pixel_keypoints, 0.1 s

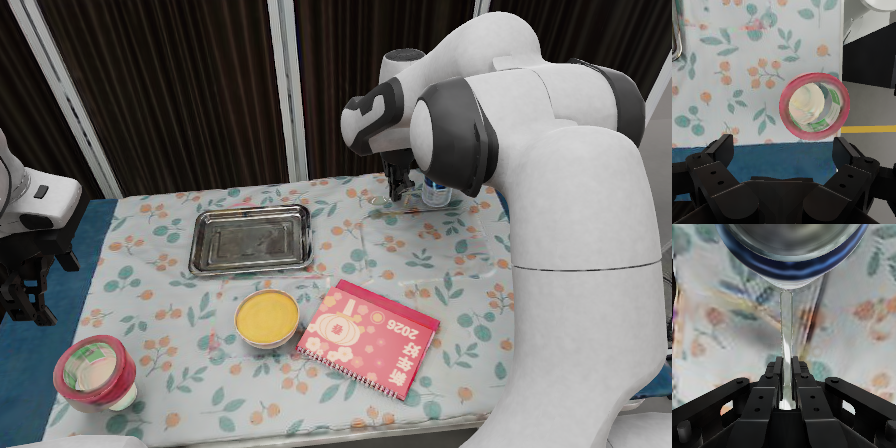R 132 -70 1114, 4 69 73, 33 68 -66, 7. L -382 95 697, 3 69 72, 2 72 -70, 85. Camera 804, -3 -70 -72

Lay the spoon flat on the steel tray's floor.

R563386491558447488561456492 L185515500
